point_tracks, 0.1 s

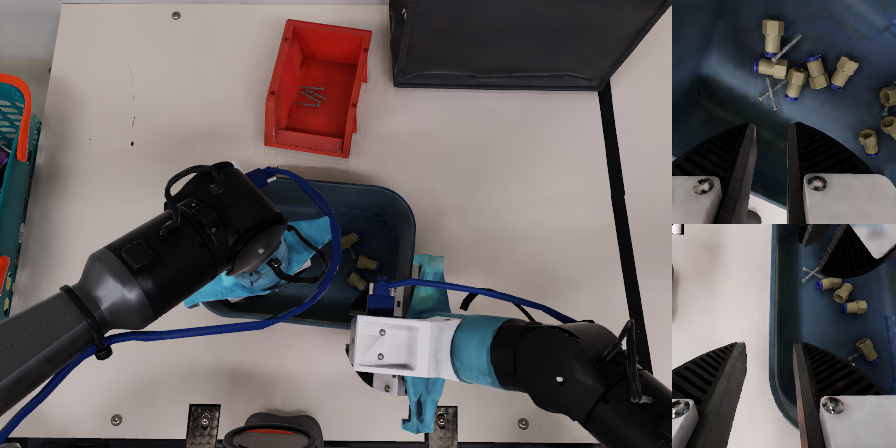R 27 115 597, -59 5 80, 8 -99 13, 30. L -73 64 630, 2 27 96, 90 -42 10, 20. Camera 691, 0 -28 -96
0: (445.0, 343.7, 0.501)
1: (359.7, 354.0, 0.594)
2: (363.1, 307.0, 0.601)
10: (254.7, 258.3, 0.515)
11: (287.5, 272.7, 0.632)
12: (255.4, 287.7, 0.628)

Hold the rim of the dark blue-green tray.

0: (426.0, 339.7, 0.516)
1: (346.7, 348.7, 0.611)
2: (350.3, 305.4, 0.617)
10: (263.2, 258.1, 0.539)
11: (290.2, 275.6, 0.656)
12: (259.5, 289.4, 0.650)
